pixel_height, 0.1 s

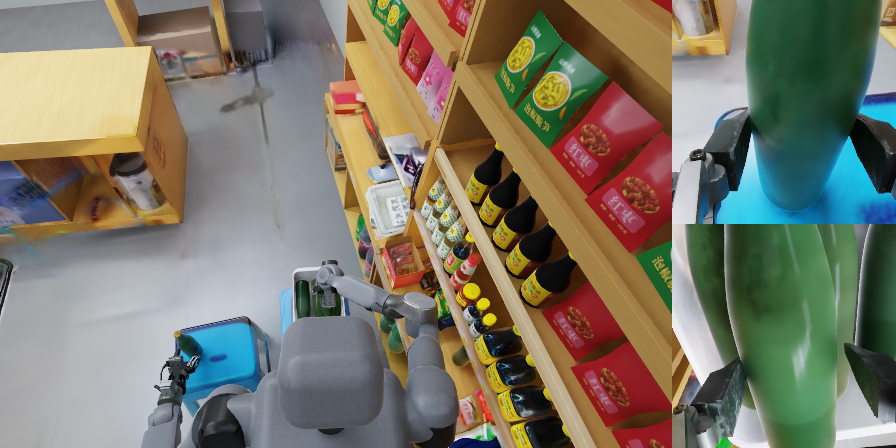R -18 1514 681, -7 97 24, -100 -5 -8, 69. L -540 1506 455, -6 38 92, 100 0 7, 60. Camera 1573, 1 82 57, 100 -2 0

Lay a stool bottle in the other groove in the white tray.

R326293070500500500501 L188345074500500500482
